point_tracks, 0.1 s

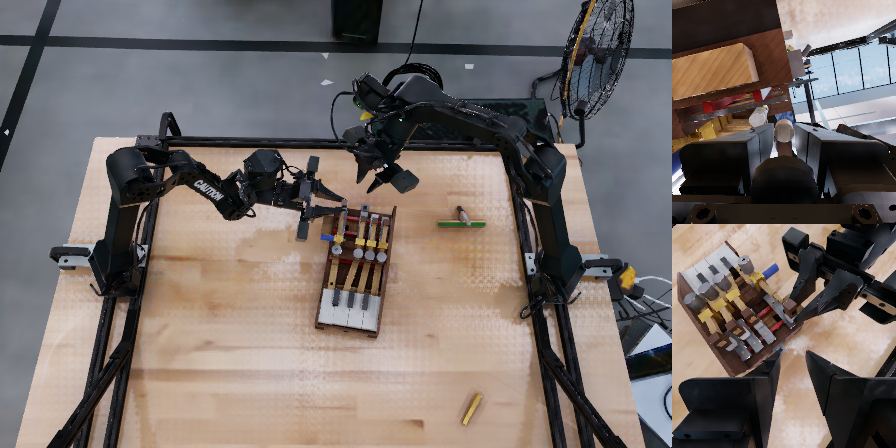R 63 -87 1049, -39 66 64, -66 -69 30, 27. L 11 -40 1055, 98 17 13, 14 -97 20, 15. Camera 1040, 2 -42 -91
0: (391.6, 140.4, 0.972)
1: (372.9, 190.8, 1.042)
2: (358.0, 176.1, 1.056)
10: (285.7, 195.5, 1.039)
11: (342.0, 197.4, 1.059)
12: (339.8, 213.2, 1.052)

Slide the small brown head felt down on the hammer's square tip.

0: (391.5, 140.4, 0.972)
1: (372.8, 190.7, 1.042)
2: (358.1, 176.2, 1.056)
10: (285.3, 197.3, 1.037)
11: (341.2, 202.3, 1.055)
12: (340.0, 211.3, 1.051)
